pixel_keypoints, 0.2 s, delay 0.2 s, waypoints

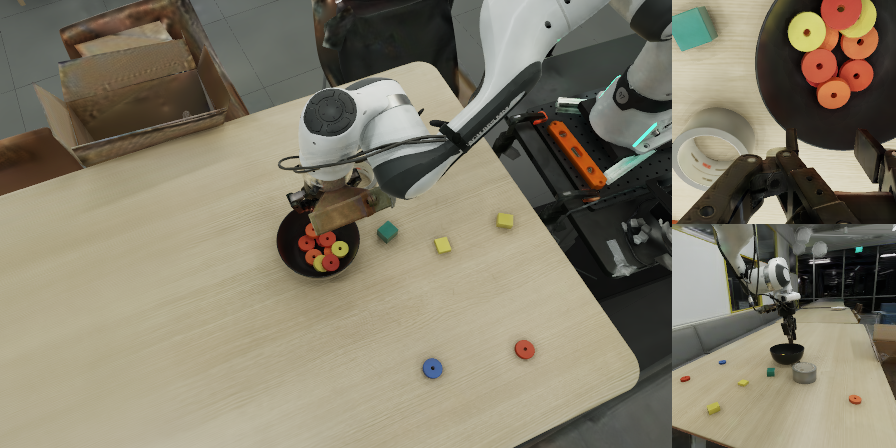R -26 -39 959, -4 32 95, -92 37 -17, 44. Camera 958, -1 -46 -89

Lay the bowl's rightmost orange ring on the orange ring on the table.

R476449508494472508460486510
